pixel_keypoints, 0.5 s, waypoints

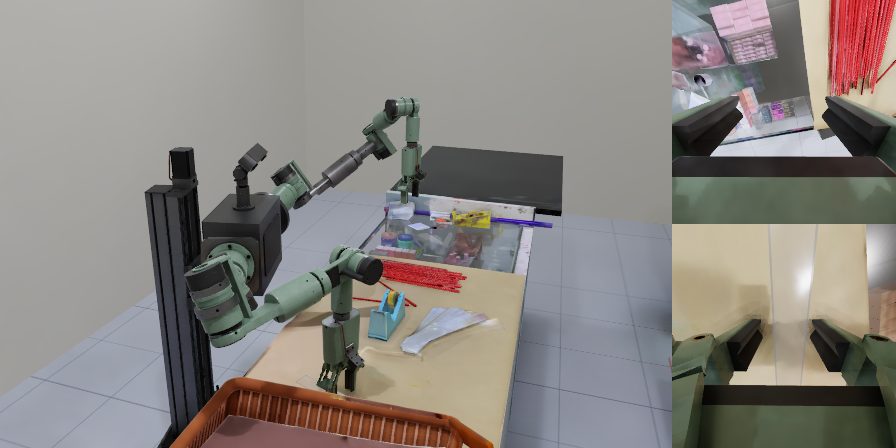R 12 382 1340, 0 94 34, -65 26 -72, 52. L 262 -84 2094, 0 94 33, -53 29 -80, 75. Base. Head 0 41. Camera 835, 0 -94 -34

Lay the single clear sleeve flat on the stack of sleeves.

R505687502516744504494768500 L575416500567470500579460500 B500500500 E500500
